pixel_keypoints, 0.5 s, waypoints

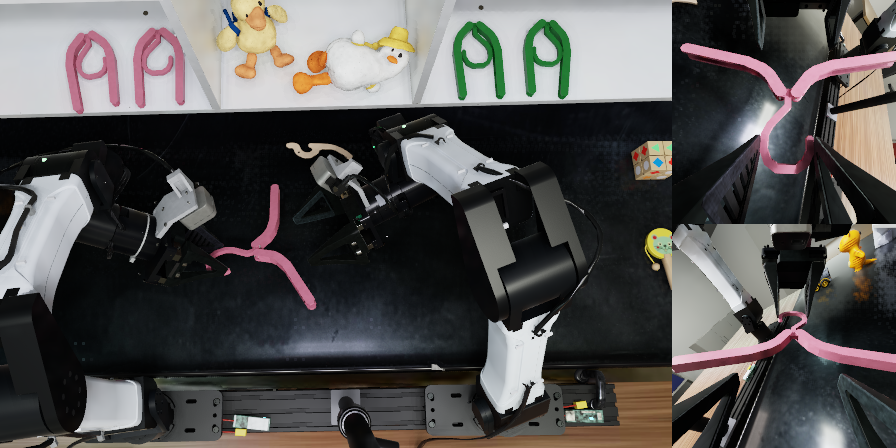R -38 18 790, -89 45 6, -28 -63 72, 86. L -165 46 776, 79 29 54, 27 63 -73, 46. Camera 891, 1 -24 -97

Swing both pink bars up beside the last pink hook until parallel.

R511475495444575498430496502 L294511501380555523378541479
